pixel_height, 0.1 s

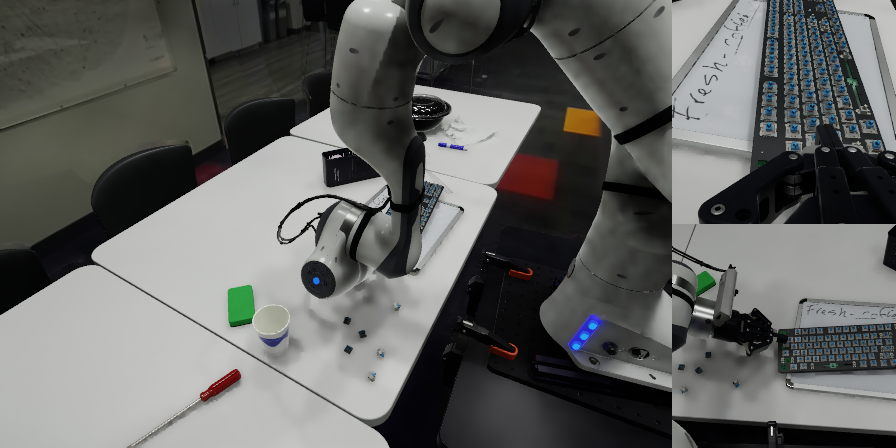R 100 621 721, 42 46 79, 90 -6 -44, 2. Camera 689, -1 60 80, 100 2 0

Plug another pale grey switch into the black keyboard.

R380250060499501500498
